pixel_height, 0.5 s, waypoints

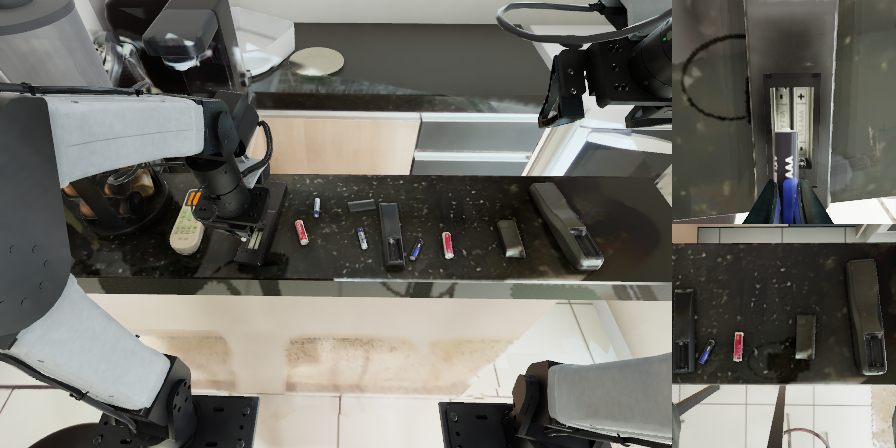R 283 248 348, -2 89 46, 100 2 0, 98. L -159 488 373, 2 99 13, 99 0 -16, 9. Camera 550, -1 78 62, 100 1 0

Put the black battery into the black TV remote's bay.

R591117303 L248236041496501500494
